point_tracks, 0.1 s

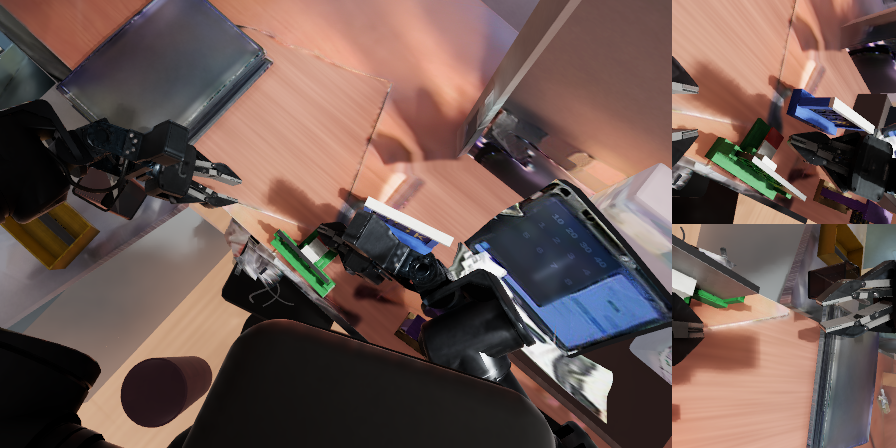R -12 16 790, -70 -30 65, 51 -84 17, 0. L -174 -54 774, 74 26 63, -13 96 -24, 27. Camera 853, 0 -20 -98
0: (384.6, 258.9, 0.712)
1: (325.4, 238.9, 0.788)
2: (331.7, 228.6, 0.792)
10: (155.9, 165.7, 0.699)
11: (225.5, 204.3, 0.769)
12: (230.9, 176.7, 0.780)

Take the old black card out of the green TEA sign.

0: (384.2, 258.4, 0.712)
1: (325.2, 238.6, 0.788)
2: (331.4, 228.3, 0.792)
10: (190.2, 173.4, 0.678)
11: (247.5, 221.9, 0.754)
12: (259.6, 194.4, 0.763)
